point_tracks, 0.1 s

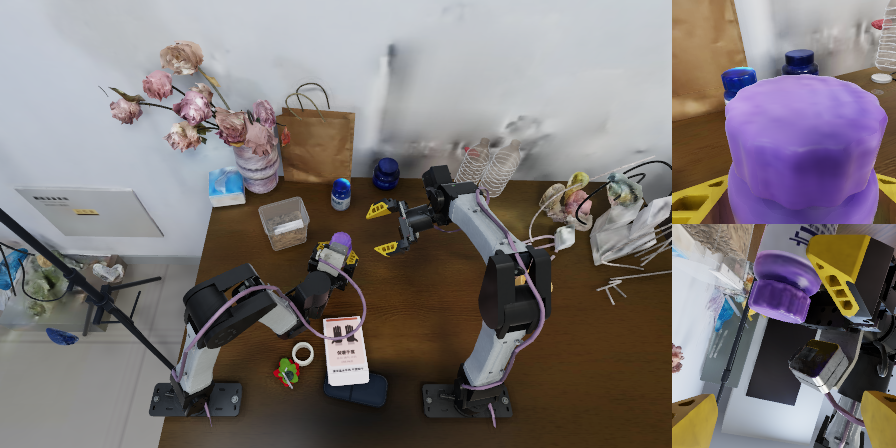R 93 19 908, -92 28 28, 22 95 -24, 73. L 9 69 991, 37 -70 61, 92 36 -15, 58. Camera 977, 3 -54 -84
0: (425.3, 217.4, 0.874)
1: (370.6, 213.5, 0.919)
2: (380.3, 251.1, 0.896)
10: (321.1, 287.9, 0.918)
11: (353.3, 256.2, 0.986)
12: (325.5, 245.1, 0.997)

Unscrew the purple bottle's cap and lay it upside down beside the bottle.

0: (418.7, 218.3, 0.884)
1: (364.3, 215.4, 0.922)
2: (373.5, 251.2, 0.889)
10: (313.2, 297.1, 0.873)
11: (335.7, 256.1, 0.940)
12: (321.3, 252.3, 0.945)
